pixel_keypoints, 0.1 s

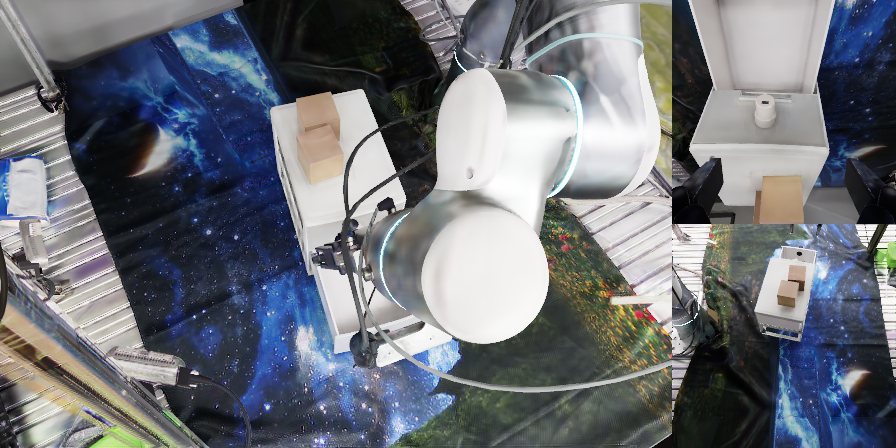R 30 25 831, -18 -3 98, -94 29 -17, 81. Camera 1000, 2 -46 -89

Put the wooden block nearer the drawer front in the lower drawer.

R528472495543457496473489494
